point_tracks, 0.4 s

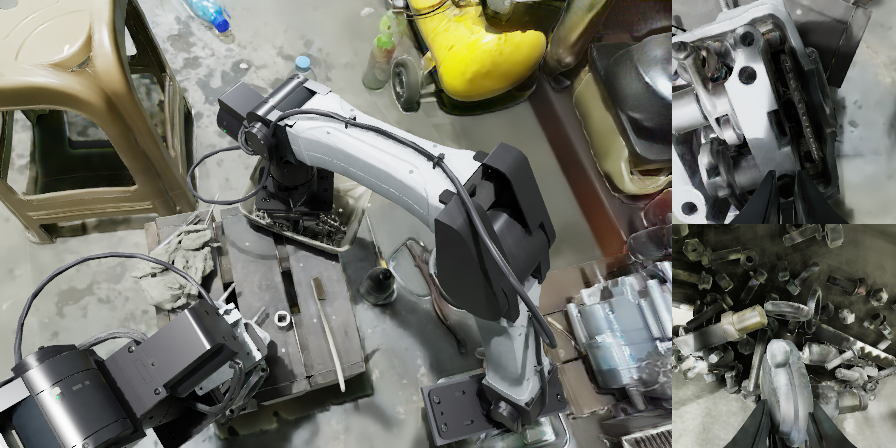R -57 -10 713, -3 43 90, 100 5 1, 19. L -159 186 556, 9 24 97, 60 76 -24, 10. Camera 716, 11 -36 -93
0: (294.1, 176.0, 0.605)
1: (285.0, 217.1, 0.713)
2: (311.0, 218.3, 0.714)
10: (152.9, 393.4, 0.440)
11: (207.7, 392.9, 0.552)
12: (193.9, 371.3, 0.559)

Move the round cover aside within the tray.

0: (298.2, 169.4, 0.581)
1: (285.4, 209.3, 0.690)
2: (310.4, 211.0, 0.692)
10: (152.2, 392.8, 0.440)
11: (212.3, 396.7, 0.551)
12: (190.9, 363.9, 0.562)
